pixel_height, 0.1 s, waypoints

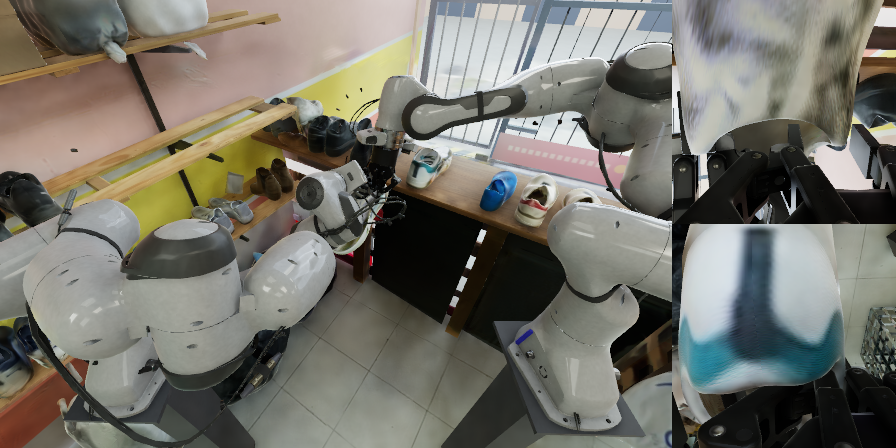R 101 581 750, -16 96 -23, 80 -1 -60, 7. L 33 554 799, 30 49 82, -91 -9 39, 42. Camera 720, -3 67 74, 100 4 0

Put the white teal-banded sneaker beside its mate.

R376197142500500500494 L352183164498499500501
